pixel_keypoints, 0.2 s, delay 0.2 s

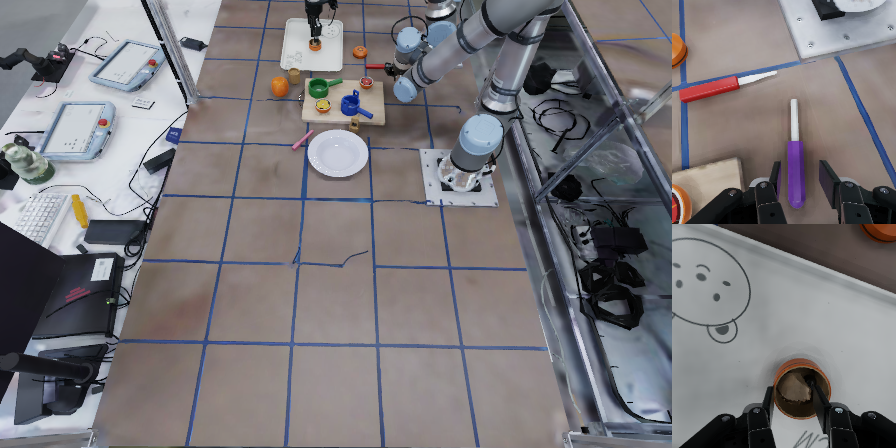R -95 -839 1535, -2 48 88, 33 83 -45, 37. L 264 -597 1402, 11 -1 99, 96 24 -10, 36. Camera 1000, 3 -48 -88

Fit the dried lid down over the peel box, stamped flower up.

R496179489492211496499231482 L567264500572285499556280500
